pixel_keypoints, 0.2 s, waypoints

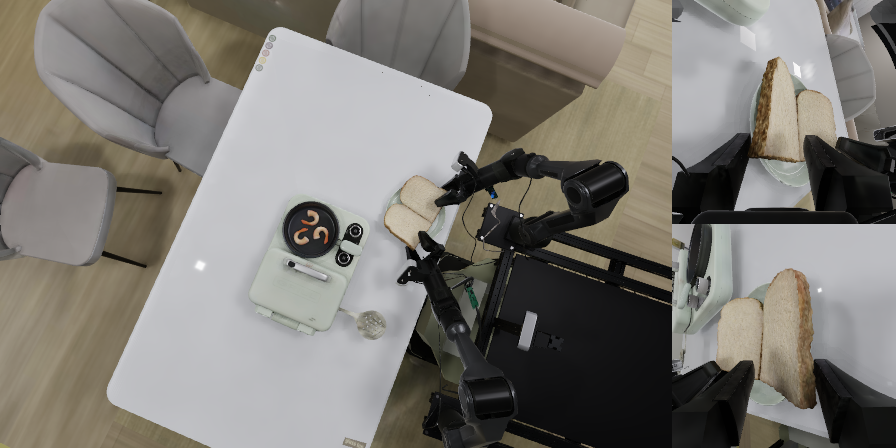R 313 -82 1105, -72 34 60, 38 -53 76, 54. L 236 54 1092, -22 -77 60, 40 -63 -66, 50. Camera 1137, 0 -12 -99

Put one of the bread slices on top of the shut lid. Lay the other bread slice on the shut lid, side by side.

R642436488602468497606454484 L597575485585515492578528477
